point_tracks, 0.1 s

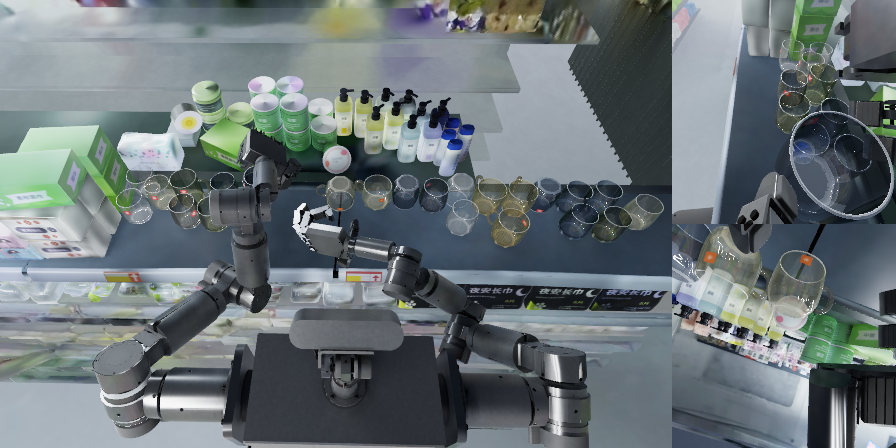R -7 -17 1121, 30 -62 73, 92 38 -5, 110, tips -60 -35 151, -96 -160 147, -72 -180 144, -6 -90 64. L -202 -116 1026, -35 70 62, -48 -70 52, 67, tips -57 73 135, -76 159 130, -42 160 129, -11 105 33. Camera 1013, -1 -57 -82
0: (319.8, 246.1, 1.034)
1: (312.4, 209.2, 1.124)
2: (355.0, 226.7, 1.118)
3: (-0.060, -0.035, 0.151)
4: (-0.096, -0.160, 0.147)
5: (-0.072, -0.180, 0.144)
6: (-0.006, -0.090, 0.064)
10: (269.0, 140.2, 0.952)
11: (251.3, 168.3, 1.049)
12: (264.1, 189.9, 1.004)
13: (-0.057, 0.073, 0.135)
14: (-0.076, 0.159, 0.130)
15: (-0.042, 0.160, 0.129)
16: (-0.011, 0.105, 0.033)

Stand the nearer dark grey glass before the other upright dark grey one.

0: (296.5, 248.0, 1.022)
1: (290.2, 210.2, 1.112)
2: (334.0, 228.5, 1.107)
10: (294.1, 138.4, 0.954)
11: (276.4, 168.3, 1.046)
12: (282.6, 182.6, 1.017)
16: (-0.011, 0.105, 0.032)
